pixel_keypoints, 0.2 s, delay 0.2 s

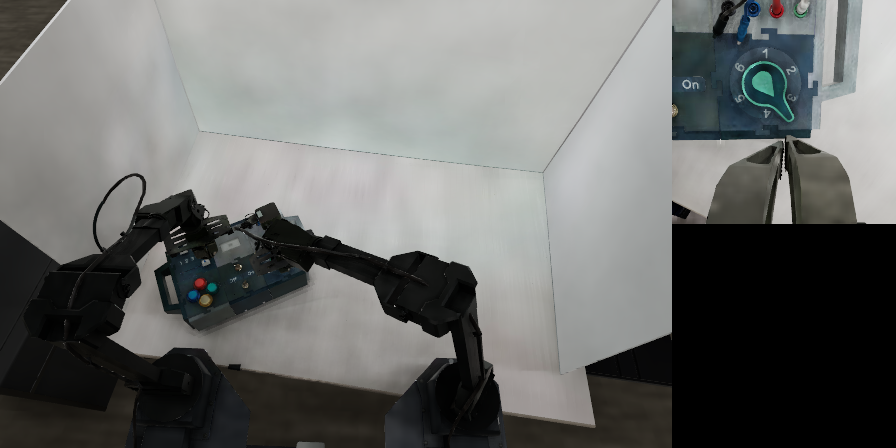R -112 97 921, -2 35 94, 90 -40 17, 0. L -311 75 948, 0 52 85, -90 37 -22, 0. Camera 995, 1 -51 -86

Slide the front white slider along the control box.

R446537499446560500455555500 L361508510372546510380541510
